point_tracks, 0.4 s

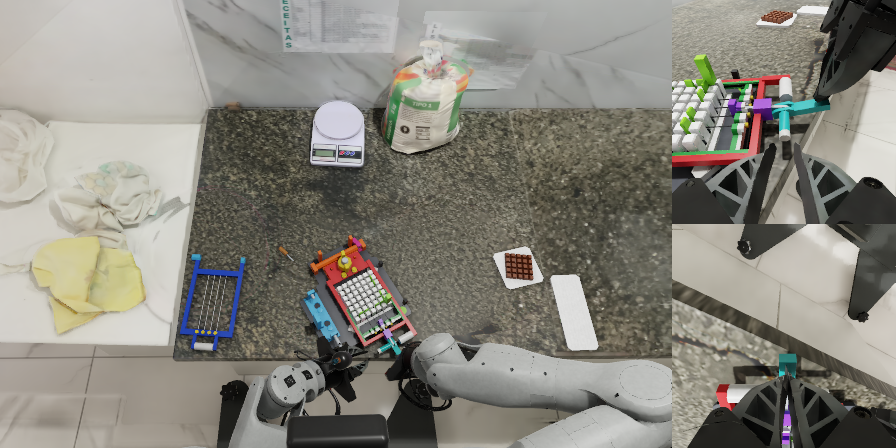R 156 309 1185, -17 18 97, -86 44 -24, 2. L 68 301 1176, 71 -11 70, 48 80 -36, 20. Camera 1236, 2 -47 -88
0: (420.8, 361.1, 1.069)
1: (407.4, 354.9, 1.188)
2: (399.6, 359.6, 1.183)
10: (328.2, 371.3, 1.092)
11: (369.9, 362.9, 1.169)
12: (361.3, 347.4, 1.183)

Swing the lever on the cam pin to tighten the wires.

0: (420.1, 362.5, 1.077)
1: (406.8, 356.4, 1.195)
2: (399.3, 361.0, 1.190)
10: (328.2, 371.3, 1.092)
11: (370.0, 362.9, 1.169)
12: (361.3, 347.4, 1.183)
